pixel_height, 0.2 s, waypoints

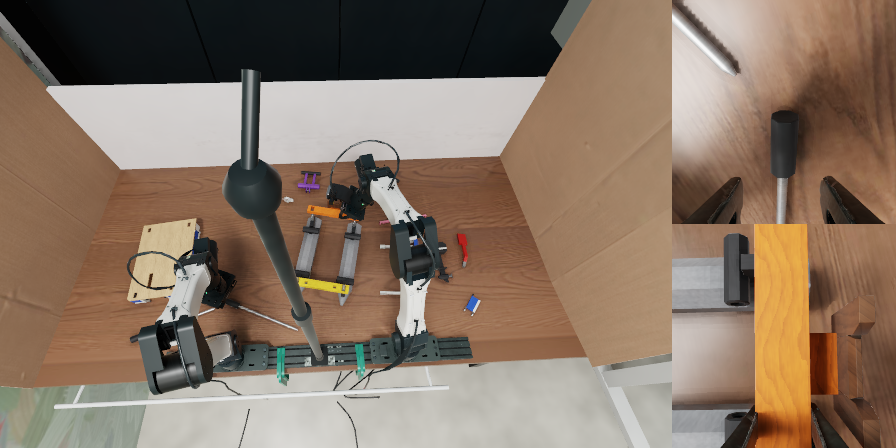R 26 870 565, -49 87 9, 18 0 98, 24. L -335 942 304, -2 100 1, 33 0 94, 40. Camera 1010, 0 86 52, 100 0 0

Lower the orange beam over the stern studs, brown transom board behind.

R342215132499500498476 L225298067500500501501
